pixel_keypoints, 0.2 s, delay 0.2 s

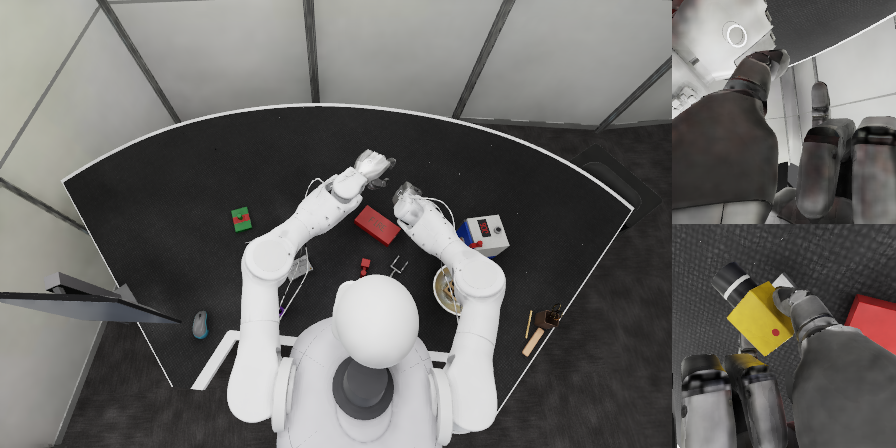R 288 -70 1332, 58 15 80, 30 88 -38, 32, tips -53 -76 197, -50 -118 197, -28 -79 95, -8 -80 88, 11 -86 81. L 176 -170 1184, 43 2 90, 29 -95 -12, 30, tips -49 79 191, -49 119 191, -26 85 90, -5 87 85, 13 92 75. Camera 1293, 0 -40 -92

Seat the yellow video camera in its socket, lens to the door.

R574472479587472476591485481t500500500i500500500m500500500 L540416500554412499549438500t500501500i500499500l500500500
